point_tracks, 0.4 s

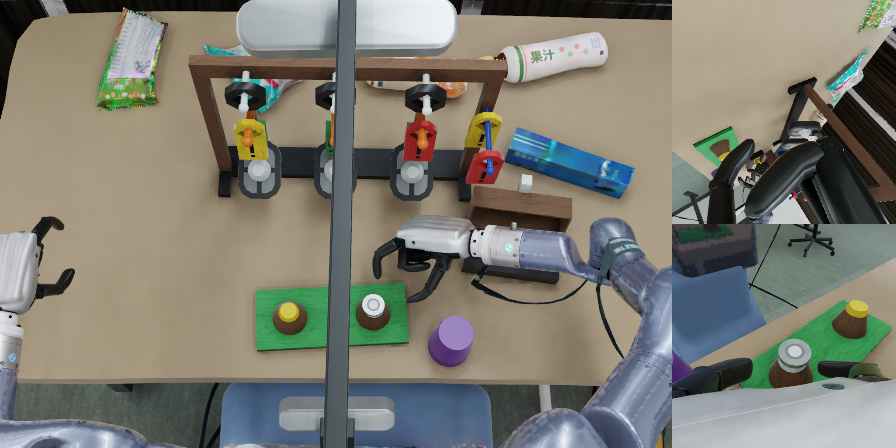R 90 93 1249, -57 80 20, -77 -60 20, 52, tips -13 86 138, -25 124 153, -27 73 96, -43 81 86, -57 79 69. L -384 38 1174, 64 -23 74, -15 -97 -18, 56, tips 24 79 133, 44 124 147, 37 72 86, 53 78 76, 67 77 62. Camera 1278, 0 -38 -93
0: (443.7, 221.8, 1.225)
1: (415.2, 300.9, 1.242)
2: (377.2, 271.3, 1.256)
3: (-0.013, 0.086, 0.138)
4: (-0.025, 0.124, 0.153)
5: (-0.027, 0.073, 0.096)
6: (-0.043, 0.081, 0.086)
7: (-0.057, 0.079, 0.069)
10: (-18.1, 275.1, 1.086)
11: (57.3, 225.1, 1.167)
12: (68.4, 277.2, 1.181)
13: (0.024, 0.079, 0.133)
14: (0.044, 0.124, 0.147)
15: (0.037, 0.072, 0.086)
16: (0.053, 0.078, 0.076)
17: (0.067, 0.077, 0.062)

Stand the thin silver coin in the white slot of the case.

0: (438.6, 225.0, 1.235)
1: (409.8, 305.0, 1.242)
2: (369.5, 272.4, 1.259)
3: (-0.013, 0.087, 0.137)
4: (-0.025, 0.123, 0.153)
10: (-18.0, 275.3, 1.086)
11: (57.3, 224.6, 1.167)
12: (68.7, 277.8, 1.181)
